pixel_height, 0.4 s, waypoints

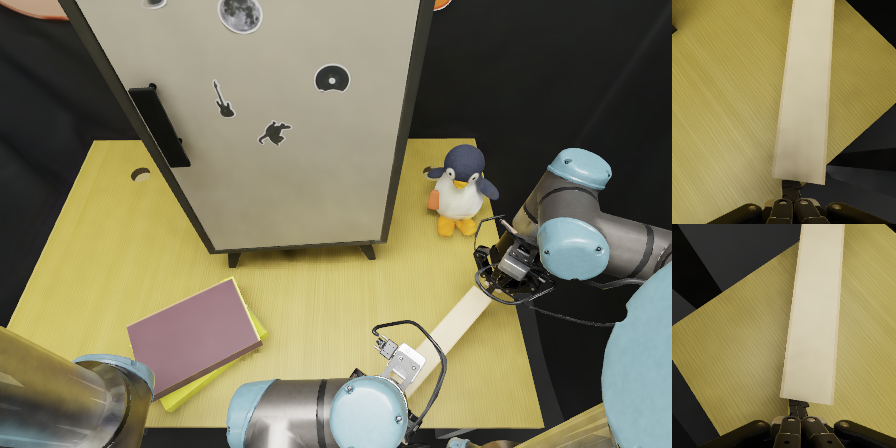R 297 735 306, -16 97 -20, -78 0 62, 0. L 79 734 109, 17 97 20, 78 0 -63, 0. Camera 902, -1 85 53, 100 1 0

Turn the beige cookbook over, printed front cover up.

R487294146500500500499 L384401147500500500499
